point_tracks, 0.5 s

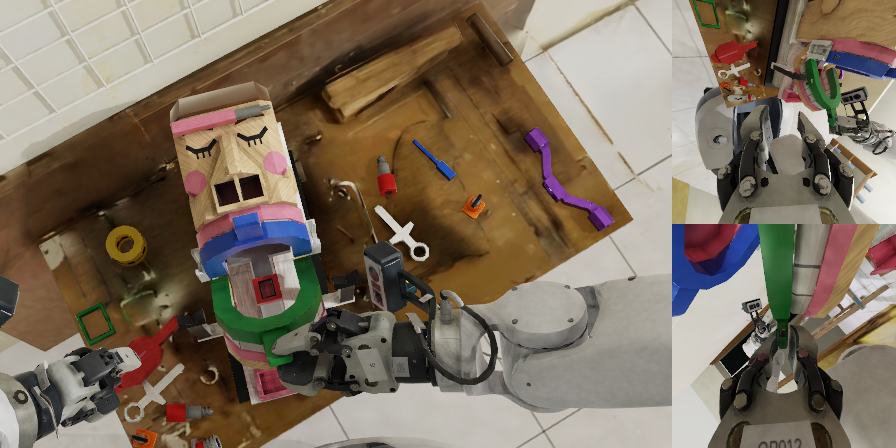R -51 124 856, -97 5 24, 17 83 53, 13. L -208 138 855, 40 -12 91, 70 -60 -39, 35. Camera 1114, 0 -26 -97
0: (406.1, 352.2, 0.827)
1: (278.6, 341.1, 0.847)
2: (285.7, 366.8, 0.864)
10: (28.9, 406.6, 0.746)
11: (136.2, 353.1, 0.845)
12: (101.7, 384.2, 0.866)

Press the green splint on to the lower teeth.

0: (407.7, 354.1, 0.830)
1: (282.0, 347.7, 0.853)
2: (286.2, 363.4, 0.864)
10: (29.0, 406.8, 0.746)
11: (136.4, 353.1, 0.845)
12: (101.5, 384.5, 0.866)
